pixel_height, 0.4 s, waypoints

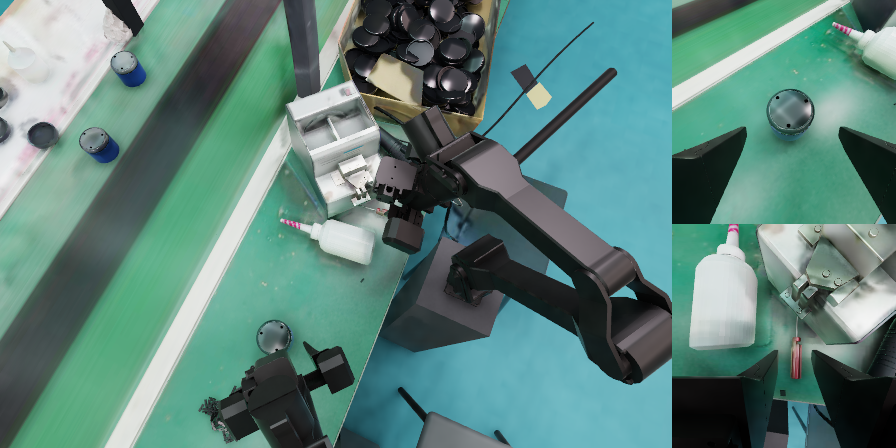R 97 715 275, -40 91 11, 29 1 96, 30. L -89 704 12, -28 73 62, 91 0 41, 84. Camera 783, 0 95 32, 100 0 0

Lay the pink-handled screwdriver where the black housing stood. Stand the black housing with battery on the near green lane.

R395204057499501500499 L281360079500500500502
